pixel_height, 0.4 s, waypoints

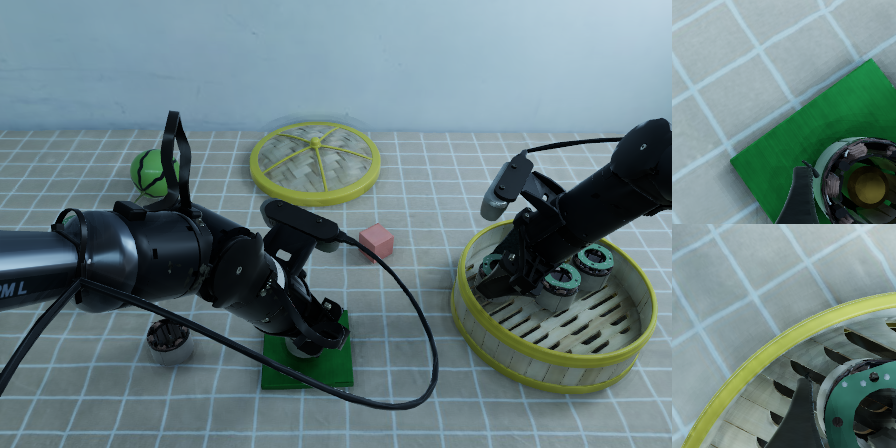R 194 456 428, -44 87 22, 49 3 87, 59. L -32 456 352, 27 88 39, 83 0 -55, 57. Camera 514, 0 67 75, 100 -1 0

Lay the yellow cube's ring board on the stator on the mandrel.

R488234113500515499501 L260281098501479500501
